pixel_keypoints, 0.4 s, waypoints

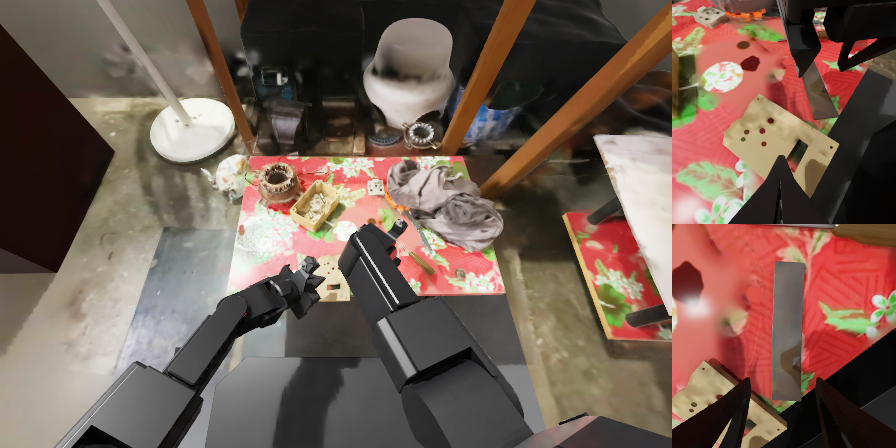R 87 106 715, 9 40 91, 74 59 -33, 50. L -35 131 691, 65 -13 75, 60 70 -40, 0. Base. Camera 723, 0 -50 -87

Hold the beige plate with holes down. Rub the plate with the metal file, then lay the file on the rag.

R537542507525555503545580506 L445610507489590506484580506 B500500500
